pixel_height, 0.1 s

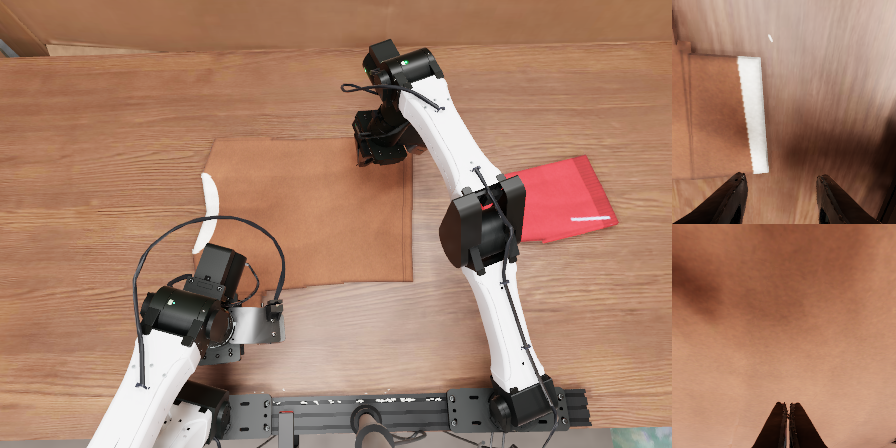R 48 824 412, -32 94 -13, 31 -3 -95, 0. L -181 812 93, -2 100 4, 11 4 -99, 35. Camera 906, 0 94 33, 100 0 0

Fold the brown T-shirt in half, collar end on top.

R364161082500500500500 L230327103503501499501
